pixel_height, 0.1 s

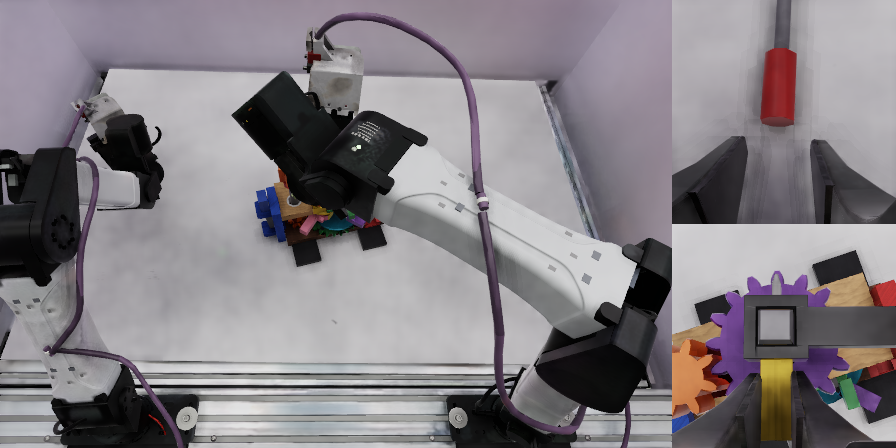R -5 451 351, 3 55 83, 100 1 -5, 13. L -434 670 509, -65 33 68, 72 0 69, 29. Camera 704, 3 89 46, 100 -3 0

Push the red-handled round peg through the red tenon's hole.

R323152252500500500487 L122150030500501500499
